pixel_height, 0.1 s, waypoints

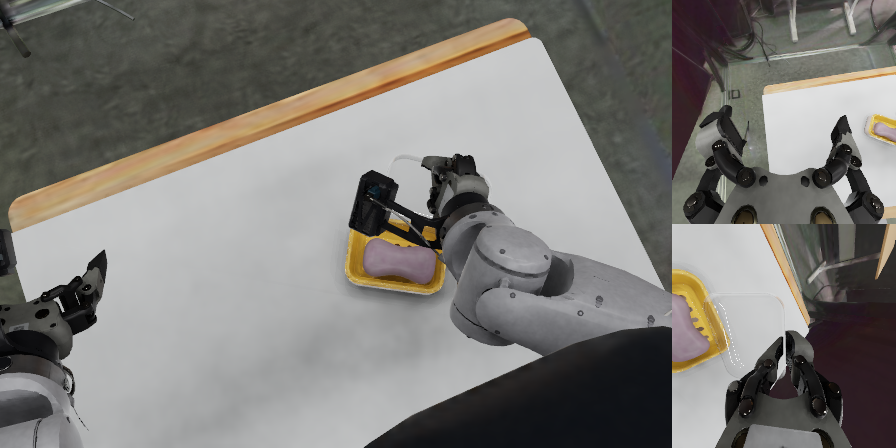R 128 959 332, -14 68 72, 21 -69 69, 2. L -296 802 170, -21 59 78, 97 3 24, 120. Camera 1097, 0 97 26, 100 0 0

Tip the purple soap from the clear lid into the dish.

R458153132476506507498 L036270295500500499501
